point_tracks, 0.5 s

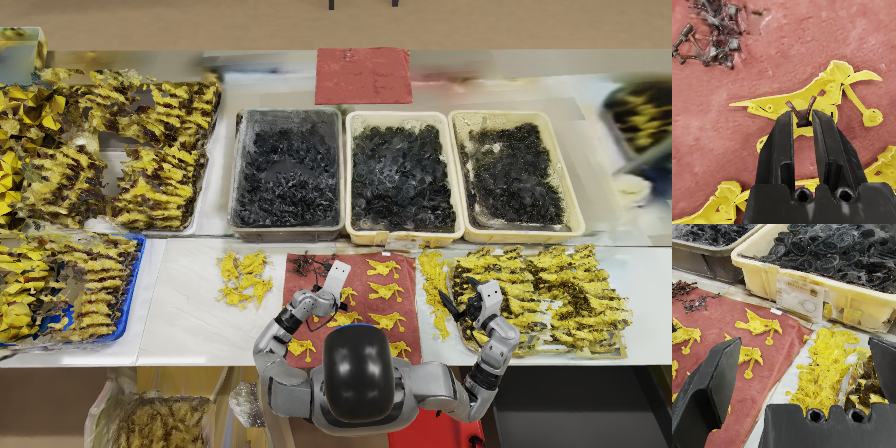R 304 159 1010, -46 -58 68, 89 -36 29, 84. L 1 205 1168, 20 1 98, 93 32 -19, 12. Camera 1148, -1 -50 -87
0: (489.1, 321.2, 0.928)
1: (438.8, 294.6, 0.994)
2: (471.3, 278.1, 1.025)
10: (327.1, 301.0, 1.051)
11: (341.3, 295.6, 1.165)
12: (331.2, 291.7, 1.171)

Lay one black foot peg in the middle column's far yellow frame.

0: (489.1, 321.1, 0.928)
1: (438.8, 294.6, 0.994)
2: (471.3, 278.0, 1.025)
10: (327.7, 302.1, 1.057)
11: (343.7, 297.5, 1.170)
12: (328.9, 291.9, 1.179)
